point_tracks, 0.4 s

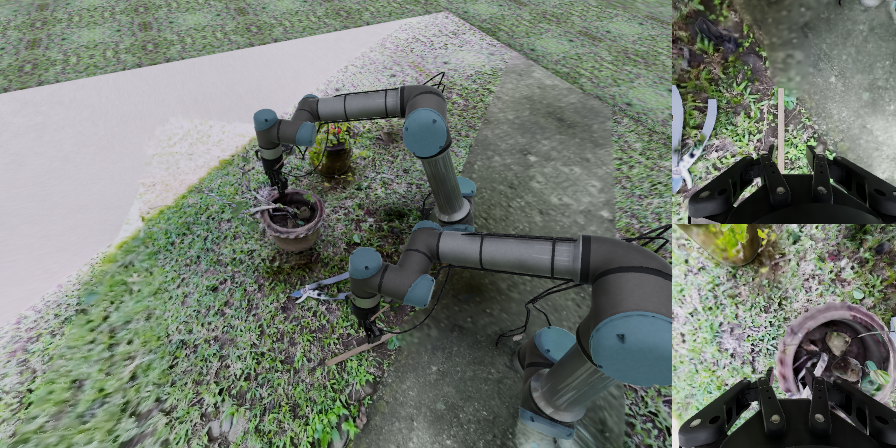R -222 -134 1303, -1 64 77, 60 62 -51, 54. L 87 311 986, 7 74 67, 40 60 -70, 54. Camera 1130, 0 -63 -78
0: (273.3, 164.4, 1.211)
1: (272.7, 183.3, 1.322)
2: (282.7, 194.3, 1.285)
10: (365.8, 308.2, 0.906)
11: (372.4, 342.9, 0.960)
12: (360.5, 322.0, 1.012)

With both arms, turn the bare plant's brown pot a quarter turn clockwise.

0: (273.0, 164.5, 1.213)
1: (272.4, 183.3, 1.325)
2: (282.5, 194.3, 1.287)
10: (365.8, 308.2, 0.906)
11: (372.4, 342.9, 0.960)
12: (360.6, 322.0, 1.012)
